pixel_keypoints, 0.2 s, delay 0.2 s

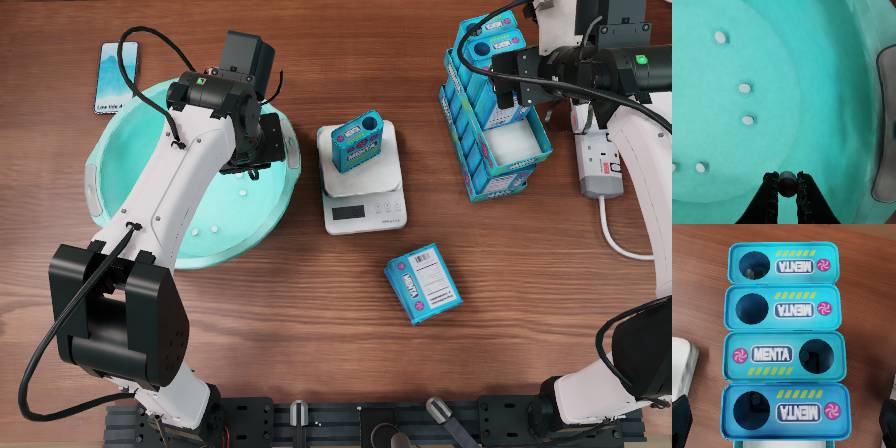R 252 -208 758, -16 -30 94, 96 -27 8, 88. L -122 -100 836, -1 10 100, 99 -17 2, 8. Camera 903, -2 -30 -95

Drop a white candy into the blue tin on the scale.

R737274500648284500726252500 L445340464459367470445368470
